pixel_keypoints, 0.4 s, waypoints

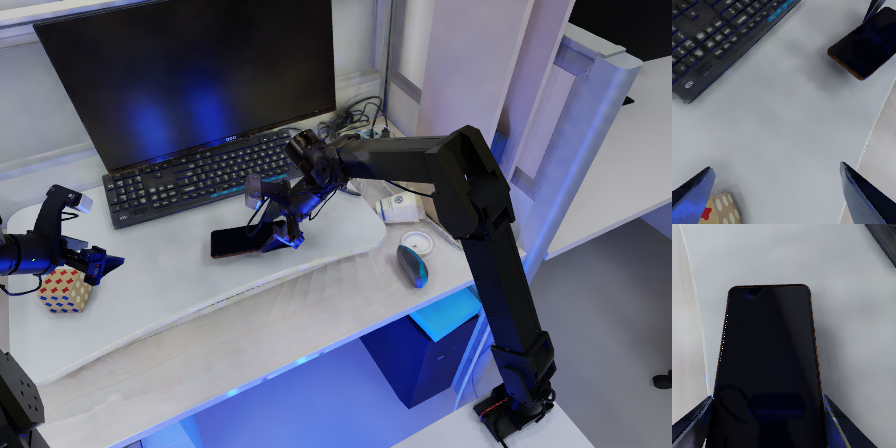R -137 21 870, -70 60 38, -17 -67 73, 72. L -393 49 749, 38 4 92, 88 28 -38, 87. Camera 688, 0 -70 -72

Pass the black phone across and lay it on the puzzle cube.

R466438496429525486418487468 L243534568333560515308505544
